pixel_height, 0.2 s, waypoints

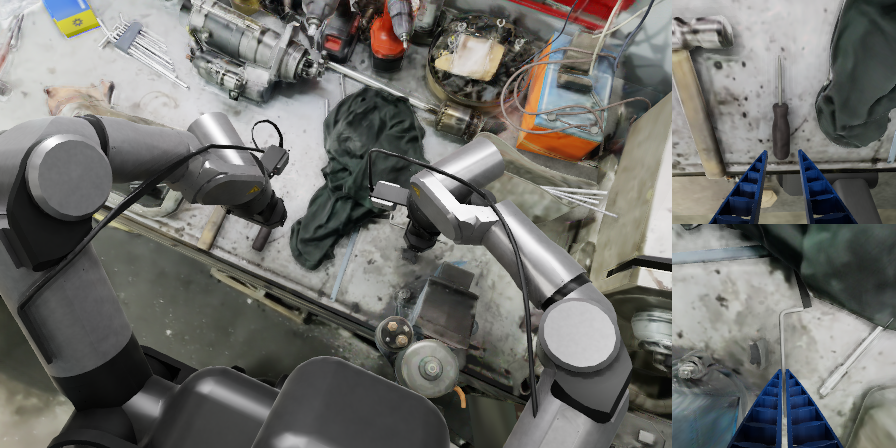R 165 930 249, -3 100 -2, 37 2 93, 3. L -143 922 265, 3 100 -1, 93 -3 -38, 30. Camera 996, 0 96 27, 100 0 0

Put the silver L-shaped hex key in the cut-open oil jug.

R412235066497510510497 L261223074
